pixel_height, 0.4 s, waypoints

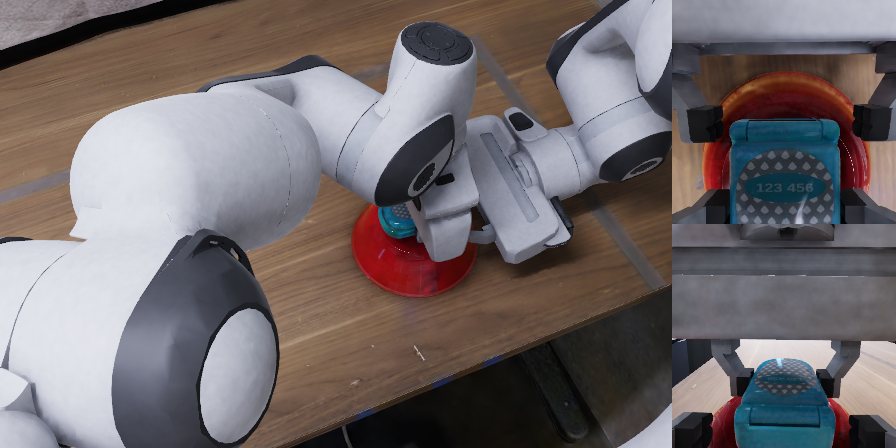R 139 814 557, -93 17 -31, -32 0 95, 77. L 95 806 545, 0 100 0, 32 0 -95, 52. Camera 883, 0 84 55, 100 0 0

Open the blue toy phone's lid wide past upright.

R447206069500500500479 L414212076500500500512
